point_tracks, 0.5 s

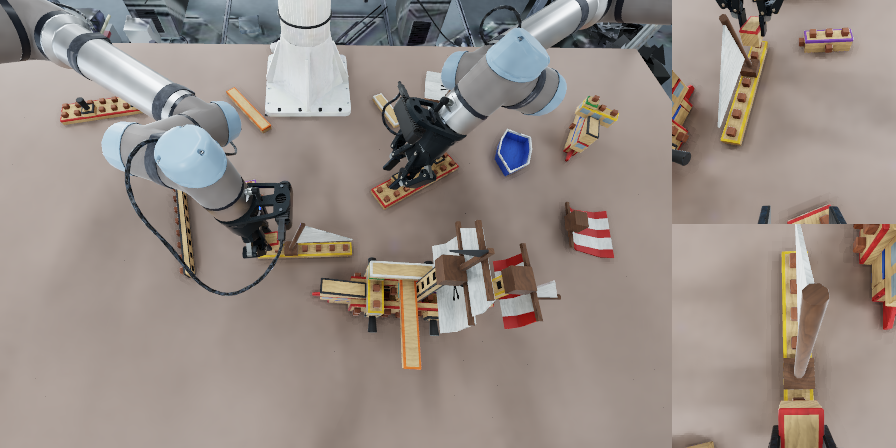R -152 35 670, 13 41 90, 4 91 -42, 32. L 122 -105 671, -48 46 75, -21 -89 41, 48. Camera 704, 5 -42 -91
0: (244.9, 216.4, 0.562)
1: (267.1, 229.4, 0.681)
2: (265.9, 251.3, 0.660)
10: (430.9, 139.7, 0.581)
11: (387.5, 163.6, 0.684)
12: (396.4, 189.1, 0.657)

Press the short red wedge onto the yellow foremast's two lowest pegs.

0: (248.2, 220.6, 0.573)
1: (269.3, 239.1, 0.686)
2: (268.8, 247.5, 0.678)
10: (430.9, 139.7, 0.581)
11: (387.5, 163.7, 0.684)
12: (396.3, 189.0, 0.657)
